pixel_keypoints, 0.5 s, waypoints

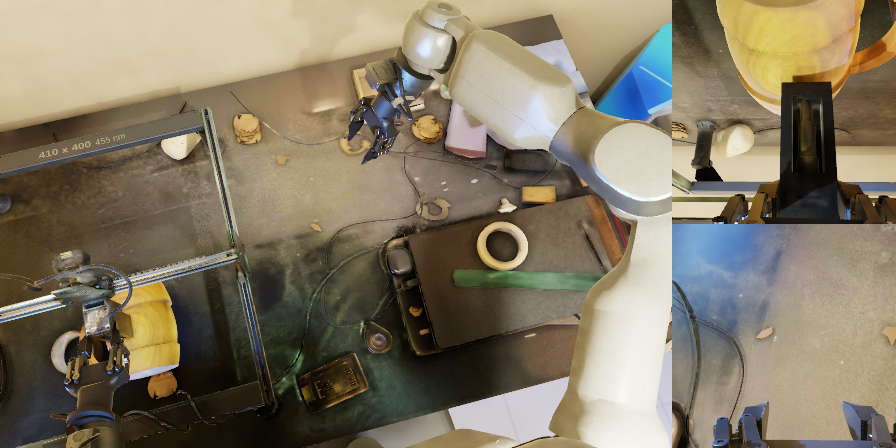R 43 -146 1064, -34 45 83, -45 -85 27, 58. L -396 178 924, -23 -64 73, -96 25 -9, 42. Camera 1163, 0 -31 -95

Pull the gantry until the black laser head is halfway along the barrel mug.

R546332500532415499512363501 L263748500245666499295647501
